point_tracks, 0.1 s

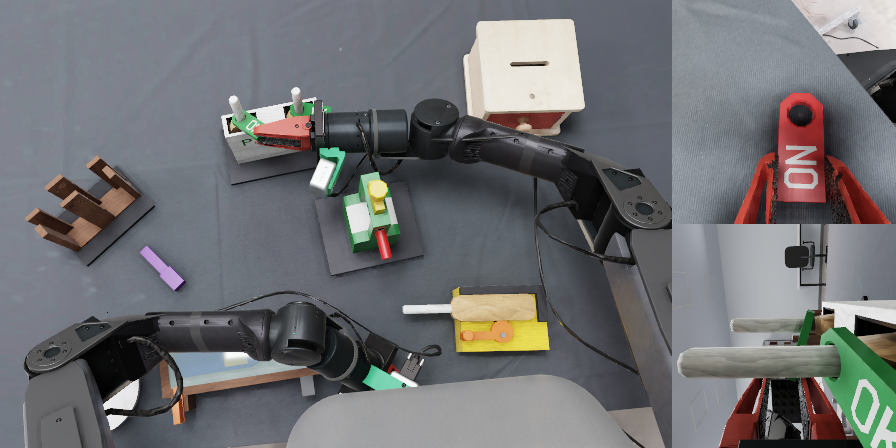R -95 -125 804, -100 4 -2, -1 24 97, 23. L 86 243 878, 57 47 67, -48 86 -18, 24. Camera 921, 0 -22 -98
0: (353.8, 129.2, 0.807)
1: (264.7, 126.2, 0.783)
2: (268.0, 138.8, 0.825)
10: (348.4, 361.6, 0.797)
11: (386.3, 399.9, 0.873)
12: (400.1, 372.9, 0.882)

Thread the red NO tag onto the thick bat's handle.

0: (353.8, 129.2, 0.807)
1: (264.7, 126.3, 0.783)
2: (268.0, 138.8, 0.825)
10: (348.2, 361.6, 0.793)
11: (389.1, 391.9, 0.874)
12: (395.2, 379.7, 0.877)
